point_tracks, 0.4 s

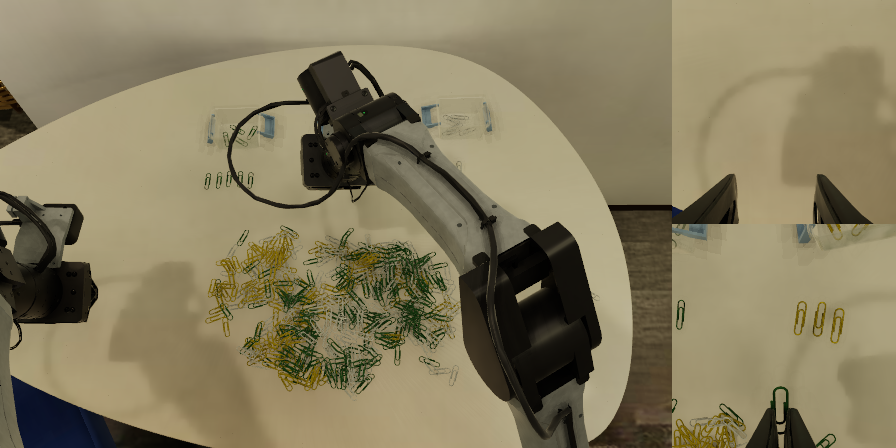R -9 -71 881, -21 9 97, 98 -3 22, 7. L -319 84 780, 5 12 99, 100 0 -5, 40. Camera 853, -4 -44 -90
0: (349.7, 154.6, 0.765)
1: (319.8, 172.2, 0.878)
2: (338.9, 171.9, 0.884)
10: (20.9, 291.5, 0.661)
11: (97.9, 292.9, 0.778)
12: (50.0, 292.8, 0.781)

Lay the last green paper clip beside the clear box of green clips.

0: (309.3, 151.6, 0.789)
1: (283.3, 165.0, 0.902)
2: (301.3, 165.2, 0.908)
10: (20.9, 291.3, 0.661)
11: (98.0, 292.8, 0.778)
12: (49.8, 292.7, 0.781)
